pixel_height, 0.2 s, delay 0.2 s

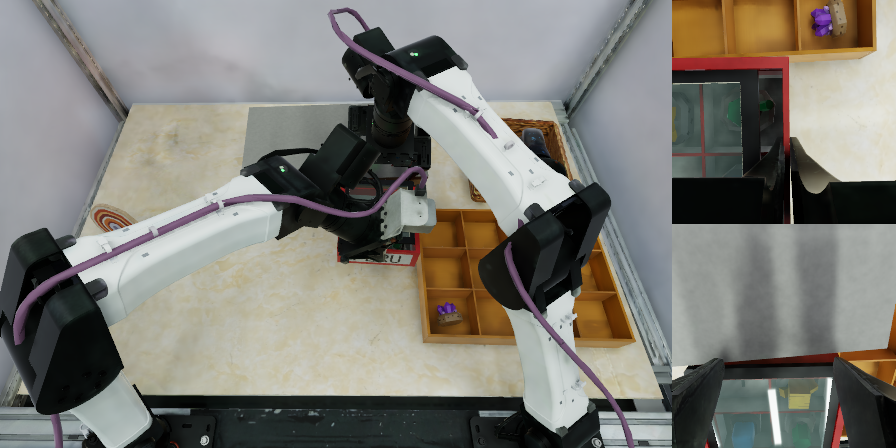R 76 538 420, 4 93 36, 100 -2 -6, 79. L 64 562 267, 71 70 -5, -7 0 -100, 4. Camera 709, -2 87 50, 100 2 0

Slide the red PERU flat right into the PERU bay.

R383159186509502501501 L384253148501500499496
